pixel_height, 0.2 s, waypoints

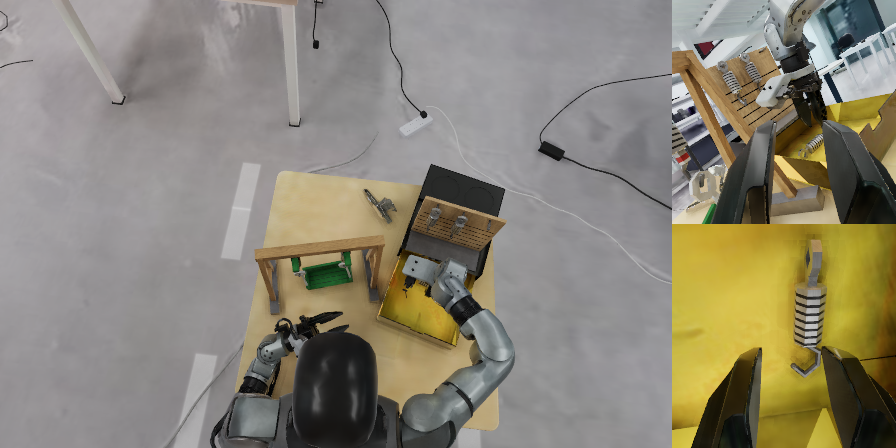R 260 1016 297, -2 99 13, 46 -11 88, 32. L 32 940 194, 91 -28 30, 40 49 -78, 26. Camera 1073, 2 91 42, 100 -2 0

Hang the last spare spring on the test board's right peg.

R432284056501500500501 L341321132500500500499
